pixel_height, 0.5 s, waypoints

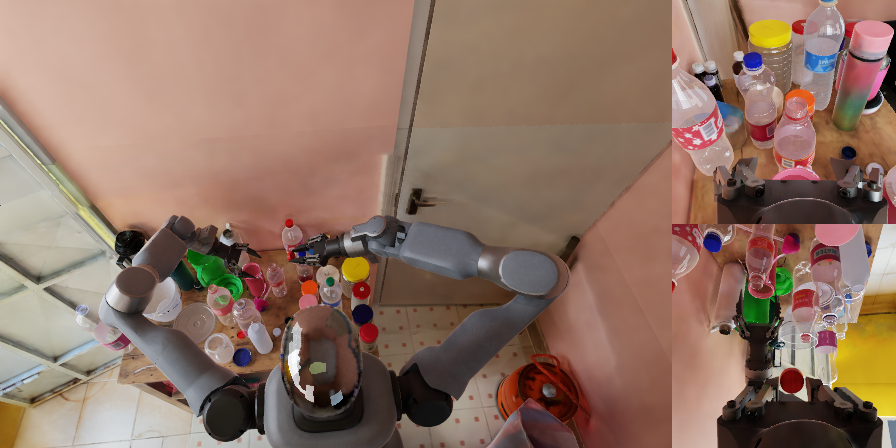R -145 976 549, -86 50 10, -10 4 -99, 28. L -306 1222 643, 71 70 -8, -12 1 -99, 79. Camera 1407, -2 83 56, 100 2 0

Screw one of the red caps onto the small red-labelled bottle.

R293256431500500500484 L277278125499499501501
